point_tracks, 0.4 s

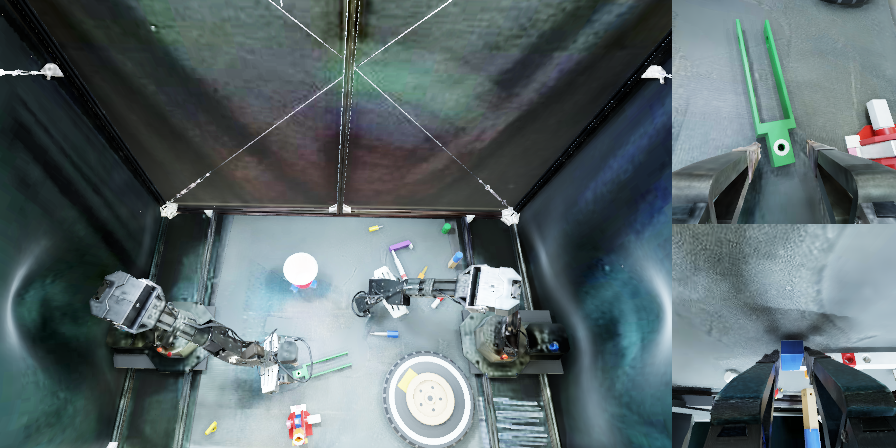R 213 218 1253, 45 23 86, -34 -85 40, 18. L -116 418 1125, 65 46 61, 5 77 -63, 37. Camera 1238, 2 -44 -90
0: (390.9, 289.7, 1.150)
1: (405.9, 298.6, 1.246)
2: (401.1, 287.6, 1.261)
10: (262.8, 361.3, 1.052)
11: (295.0, 382.1, 1.106)
12: (295.3, 361.7, 1.143)

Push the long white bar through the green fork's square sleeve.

0: (390.8, 289.7, 1.150)
1: (404.8, 296.0, 1.249)
2: (402.2, 290.1, 1.257)
10: (253.8, 374.0, 1.047)
11: (293.4, 384.3, 1.105)
12: (291.3, 359.7, 1.133)
